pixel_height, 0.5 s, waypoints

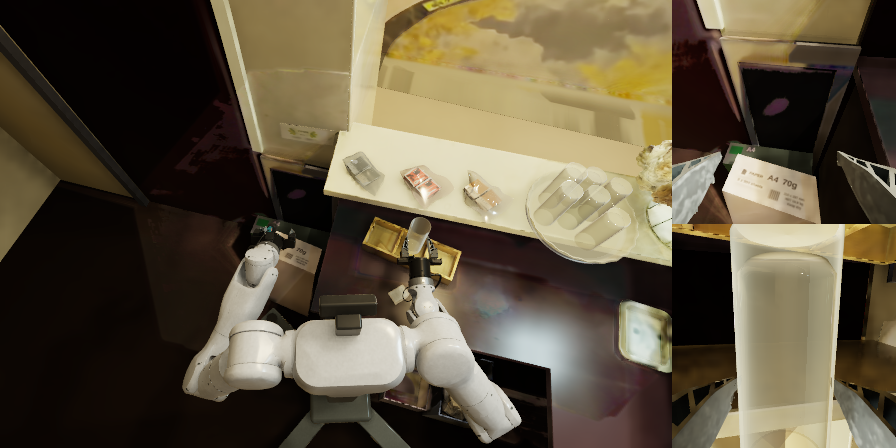R 276 1123 534, 1 0 100, -100 1 1, 62. L -189 1145 569, 7 61 79, 99 2 -11, 83. Camera 1279, 0 89 46, 100 0 0

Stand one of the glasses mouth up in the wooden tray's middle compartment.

R415241129500500500459
